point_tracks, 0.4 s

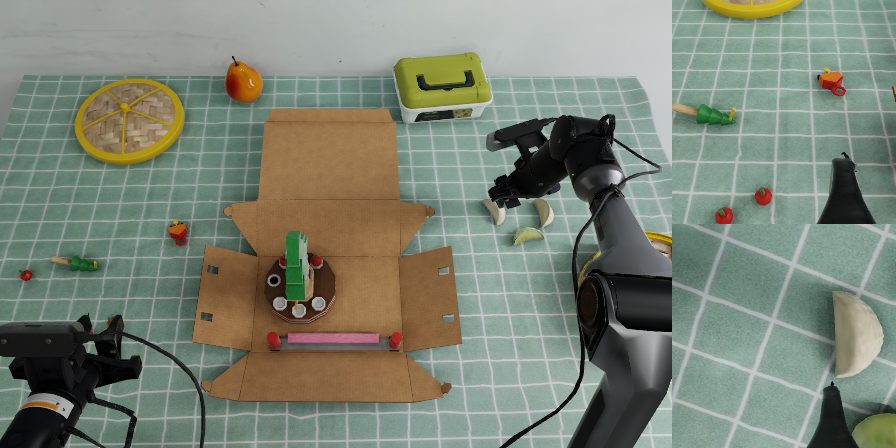R 309 -49 896, -8 30 95, 93 -32 18, 48. L -304 131 664, 0 -51 86, 100 0 1, 35. Camera 851, 0 -47 -88
0: (545.5, 168.1, 0.782)
1: (496.5, 201.9, 0.890)
2: (530.4, 189.9, 0.902)
10: (57.2, 400.4, 0.560)
11: (121.7, 325.8, 0.664)
12: (78.9, 325.8, 0.663)

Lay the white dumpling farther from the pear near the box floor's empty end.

0: (535.8, 174.4, 0.819)
1: (489.6, 207.6, 0.926)
2: (521.0, 193.8, 0.940)
10: (57.2, 400.3, 0.560)
11: (122.1, 325.9, 0.664)
12: (78.6, 325.8, 0.663)
